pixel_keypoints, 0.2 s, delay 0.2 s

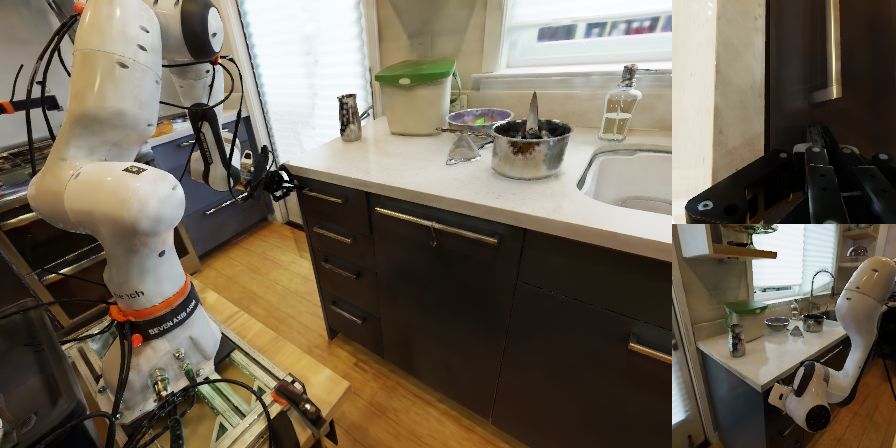R -124 -126 1127, 89 14 44, -22 96 15, 0. Camera 377, -14 -85 -51

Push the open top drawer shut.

R434431513468434512466447513
